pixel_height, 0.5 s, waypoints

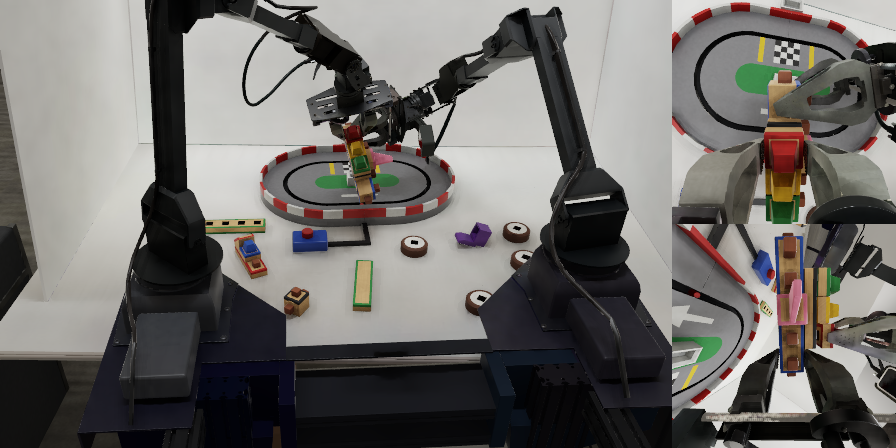R 40 540 1157, -87 30 -39, -7 -86 -50, 31. L 33 510 1101, 8 85 53, 97 -19 15, 31. Camera 713, 0 55 84, 100 0 0

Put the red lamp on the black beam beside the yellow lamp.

R356134172500499500469 L354136189500502500469
